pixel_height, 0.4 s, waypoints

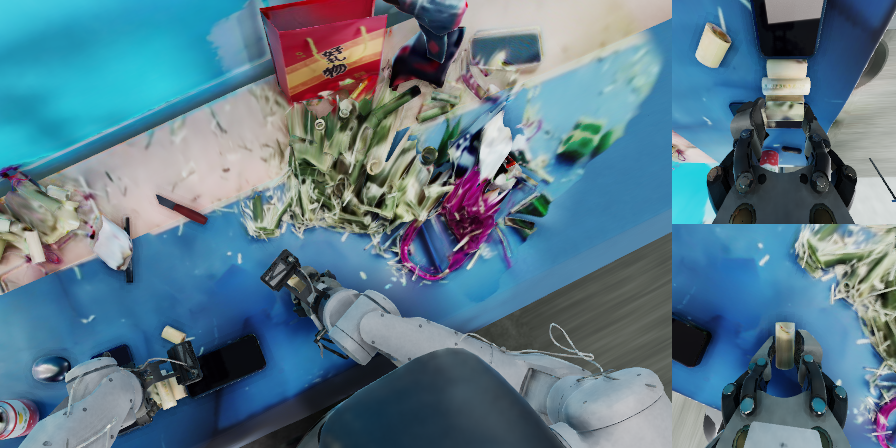R -68 1239 170, -48 79 38, 63 0 77, 26. L -337 1217 -30, 0 100 1, 39 1 -92, 48. Camera 1276, 0 97 23, 100 0 0

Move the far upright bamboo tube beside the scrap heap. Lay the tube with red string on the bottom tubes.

R300286026501500500486 L151392047500500500488
